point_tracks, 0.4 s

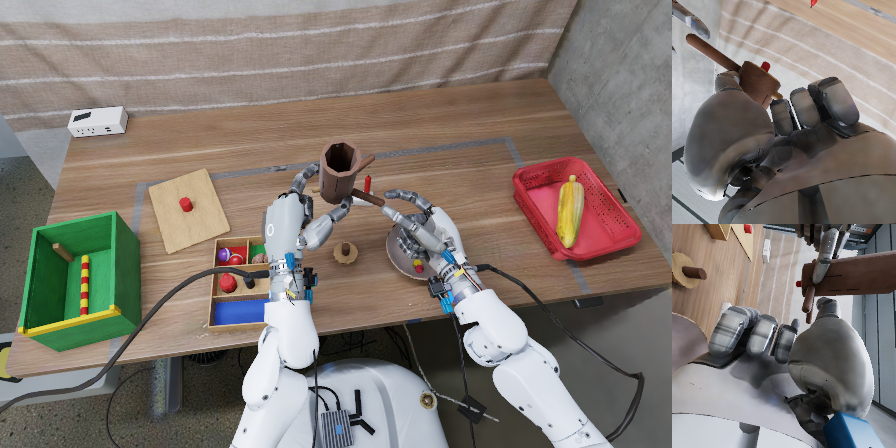R 93 -34 735, -93 -36 0, -18 48 -86, 41, tips -52 -137 234, -50 -189 235, -20 -142 134, 1 -143 131, 21 -149 124. L -3 -64 730, 63 -45 64, -66 -74 13, 57, tips -71 133 220, -72 204 221, -32 149 122, -11 150 120, 9 156 113. Camera 850, 0 -54 -84
0: (449.7, 228.9, 0.735)
1: (388.8, 198.1, 0.762)
2: (386.2, 213.0, 0.709)
3: (-0.052, -0.137, 0.234)
4: (-0.050, -0.189, 0.235)
5: (-0.020, -0.142, 0.134)
6: (0.001, -0.143, 0.131)
7: (0.021, -0.149, 0.124)
10: (287.5, 217.9, 0.653)
11: (320.4, 173.0, 0.735)
12: (348.9, 204.4, 0.725)
13: (-0.071, 0.133, 0.220)
14: (-0.072, 0.204, 0.221)
15: (-0.032, 0.149, 0.122)
16: (-0.011, 0.150, 0.120)
17: (0.009, 0.156, 0.113)

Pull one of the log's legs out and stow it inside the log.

0: (441.9, 226.4, 0.736)
1: (381.3, 195.9, 0.762)
2: (378.3, 210.3, 0.711)
10: (287.4, 217.9, 0.653)
11: (328.3, 181.7, 0.732)
12: (340.8, 195.5, 0.728)
17: (0.009, 0.157, 0.113)
